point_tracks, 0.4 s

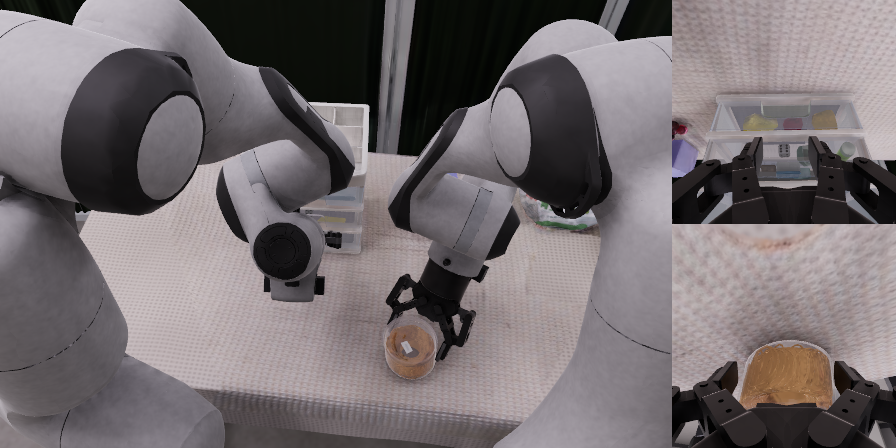R 136 202 993, -34 88 32, 81 45 -37, 85. L -56 21 1021, 2 -3 100, -100 -5 2, 41. Camera 911, 1 -64 -77
0: (443.7, 282.2, 0.954)
1: (389.6, 326.4, 1.012)
2: (442.6, 358.6, 0.973)
10: (298.0, 240.4, 0.901)
11: (286.7, 235.3, 1.021)
12: (321.6, 237.0, 1.020)

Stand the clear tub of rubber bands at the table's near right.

0: (443.8, 282.3, 0.955)
1: (389.5, 326.4, 1.013)
2: (442.6, 358.7, 0.973)
10: (298.7, 234.6, 0.928)
11: (287.6, 230.3, 1.049)
12: (321.7, 232.0, 1.047)
